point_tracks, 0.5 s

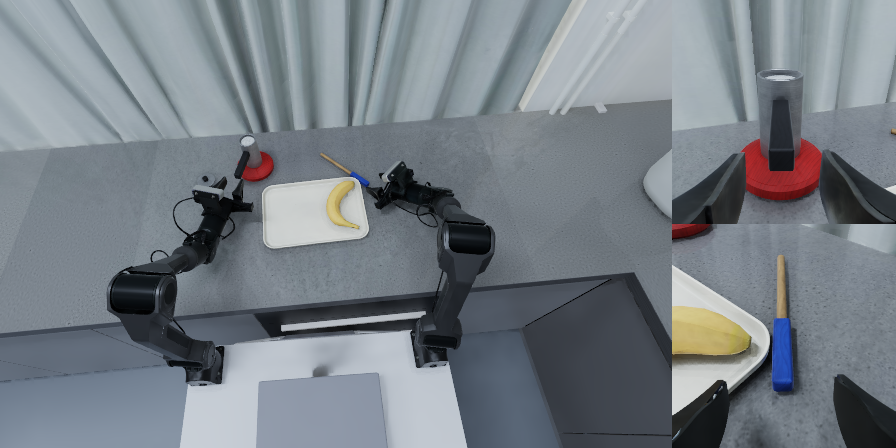R 121 -123 1074, -67 -28 68, 65 -66 37, 59. L -286 -115 993, 19 -81 56, 98 16 -10, 43. Camera 917, -1 -50 -87
0: (408.7, 191.9, 0.992)
1: (368.1, 191.4, 1.060)
2: (384.1, 175.1, 1.089)
10: (216.3, 217.0, 0.925)
11: (243.6, 184.4, 0.989)
12: (222.0, 181.0, 0.996)

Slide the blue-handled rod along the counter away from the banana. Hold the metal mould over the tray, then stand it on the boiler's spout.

0: (401.6, 191.2, 1.020)
1: (365.8, 187.5, 1.094)
2: (375.0, 178.1, 1.110)
10: (225.4, 199.1, 0.963)
11: (251.2, 168.8, 1.027)
12: (230.1, 165.5, 1.034)
